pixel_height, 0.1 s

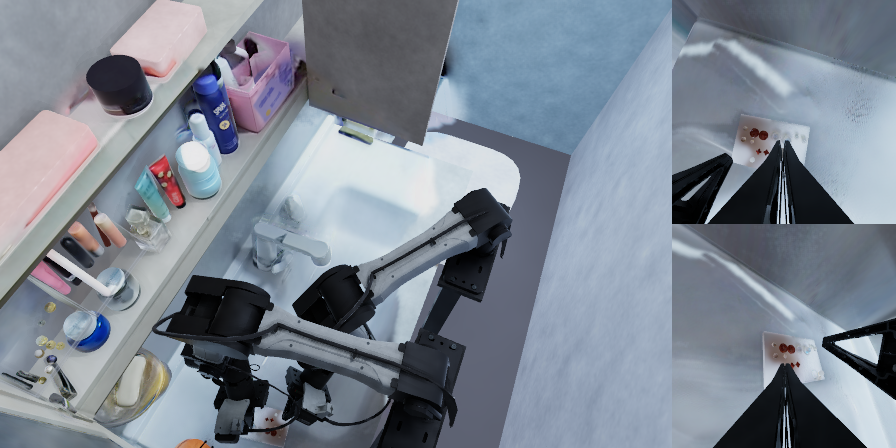R -106 1095 163, -57 50 -65, -79 -54 28, 2. L -185 1076 145, 10 84 -54, -99 13 2, 5. Camera 1133, 0 86 51, 100 0 0

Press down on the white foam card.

R288414023500500500499 L250422052500500501496
